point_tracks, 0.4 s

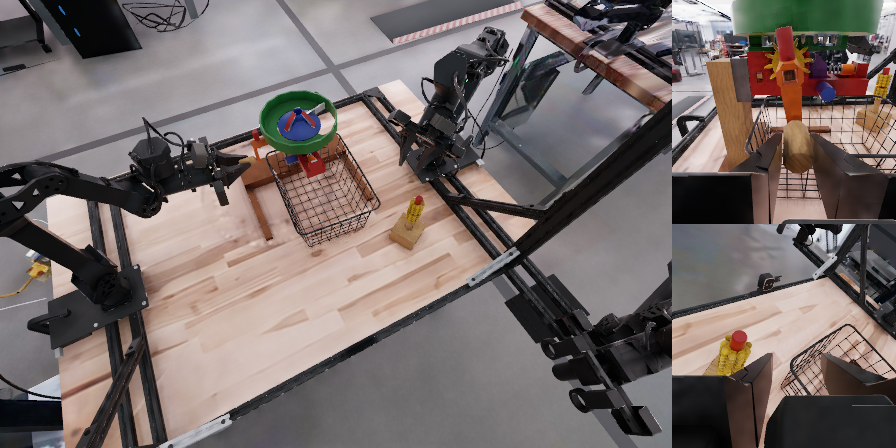R 164 -130 708, -46 88 10, -87 -43 -22, 33. L -221 -148 768, 90 -31 29, 42 80 -44, 19. Camera 774, 1 -50 -87
0: (436.1, 116.3, 0.696)
1: (419.3, 171.2, 0.714)
2: (399.6, 159.9, 0.702)
10: (193.2, 176.1, 0.733)
11: (246.9, 168.5, 0.760)
12: (242.2, 157.1, 0.777)

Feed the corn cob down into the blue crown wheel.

0: (438.4, 126.8, 0.728)
1: (431.9, 179.6, 0.721)
2: (409.3, 171.5, 0.724)
10: (193.2, 176.2, 0.733)
11: (245.8, 165.6, 0.764)
12: (243.3, 159.7, 0.772)
